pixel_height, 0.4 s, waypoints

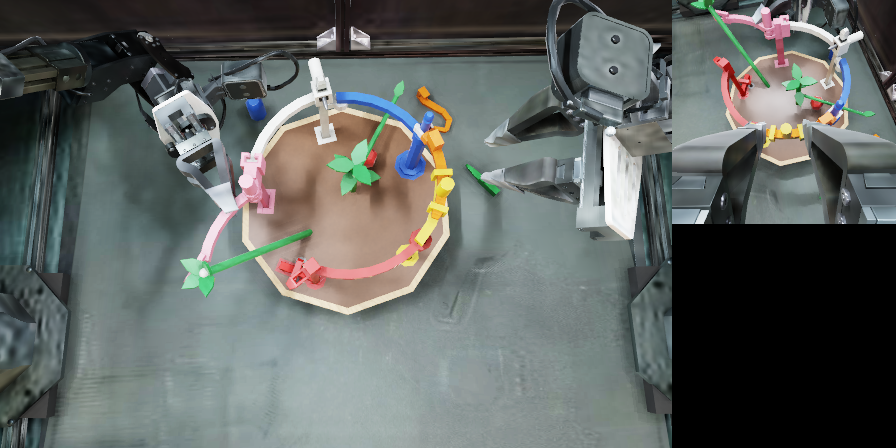R 134 430 153, -71 70 10, 19 5 98, 27. L -126 560 145, 55 -1 -83, 0 100 -1, 9. Camera 718, -1 98 22, 100 1 0

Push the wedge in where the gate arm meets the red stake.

R528177158487552474501 L230206158500500500491
